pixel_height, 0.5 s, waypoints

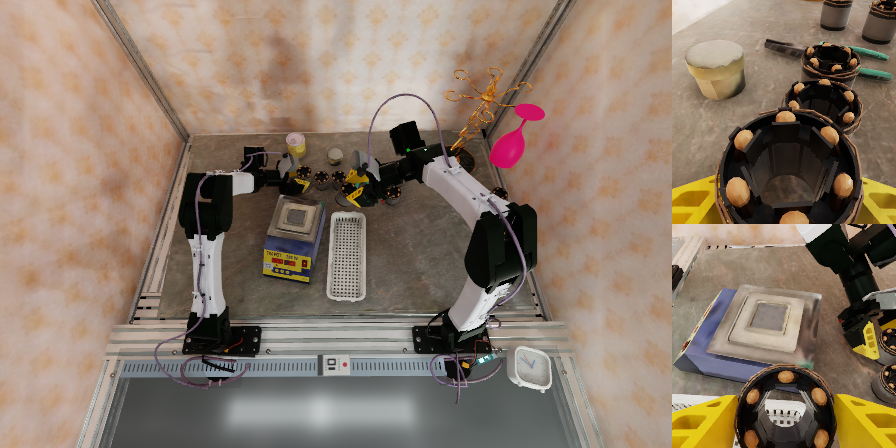R 40 637 458, -87 50 -2, -2 1 100, 50. L -108 814 634, 90 34 28, 30 -1 -95, 50. Camera 852, 0 87 49, 100 0 0

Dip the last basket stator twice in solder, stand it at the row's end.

R351190211498501499457 L304178038499500501459
